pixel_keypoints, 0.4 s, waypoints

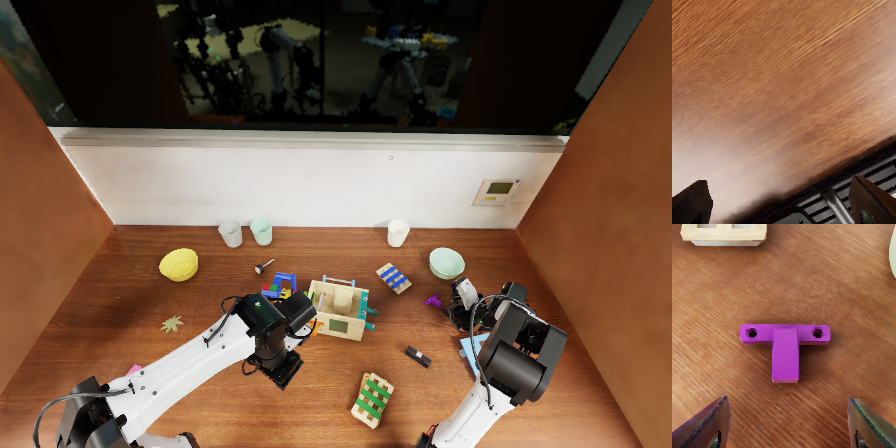R 352 252 930, -43 4 90, 80 -44 40, 52. L -134 329 680, -3 70 71, 83 41 -37, 64. Camera 886, 3 -69 -73

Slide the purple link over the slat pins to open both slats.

R637629535597628529614607533 L434685500456736498426701502
